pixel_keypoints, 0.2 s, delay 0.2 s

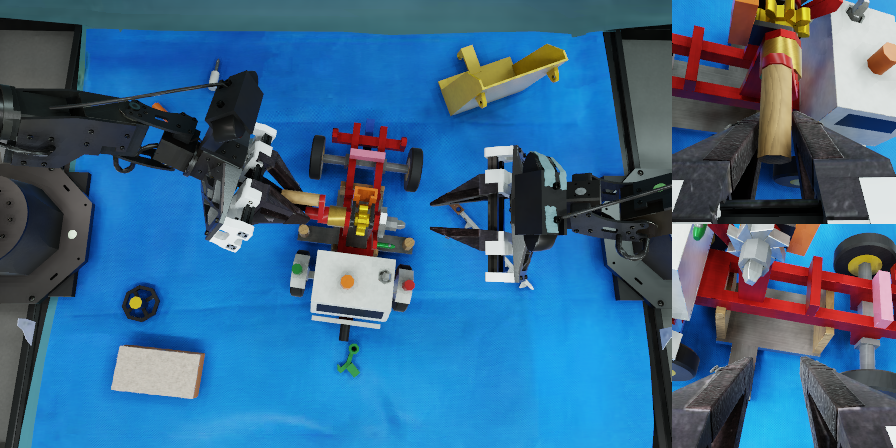R 127 -8 564, -85 2 53, 2 -100 7, 26. L -40 -17 543, 83 38 40, -9 81 -58, 13. Camera 657, 1 -23 -97

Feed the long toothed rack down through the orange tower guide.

R704455498605508513607452535 L372415500466489507468469493
